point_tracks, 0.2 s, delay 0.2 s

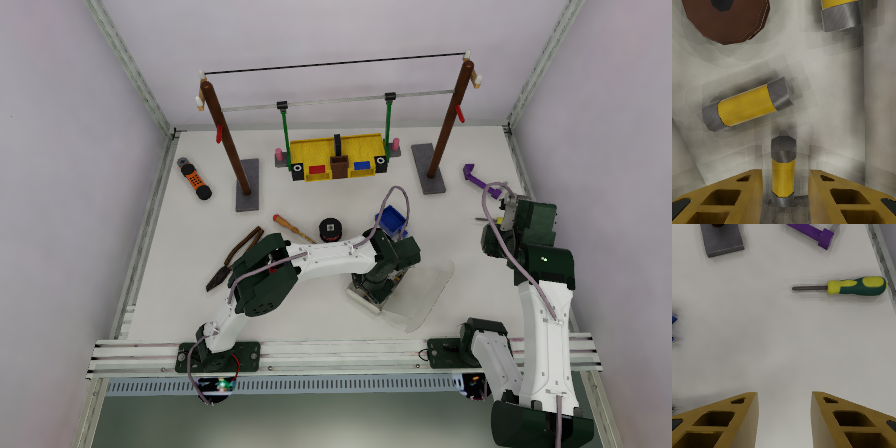R 361 27 830, 14 -15 98, 98 15 -11, 24. L 92 174 961, 3 49 87, 68 63 -37, 22. Camera 950, -1 -50 -87
0: (516.3, 247.5, 0.713)
1: (487.8, 234.7, 0.833)
2: (508.3, 237.7, 0.828)
10: (374.8, 273.9, 0.856)
11: (377.7, 297.0, 0.953)
12: (365.9, 285.6, 0.969)

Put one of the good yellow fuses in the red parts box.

0: (516.4, 246.7, 0.710)
1: (487.4, 233.3, 0.830)
2: (507.8, 236.2, 0.825)
10: (374.8, 275.5, 0.865)
11: (377.6, 298.2, 0.962)
12: (366.1, 286.9, 0.977)
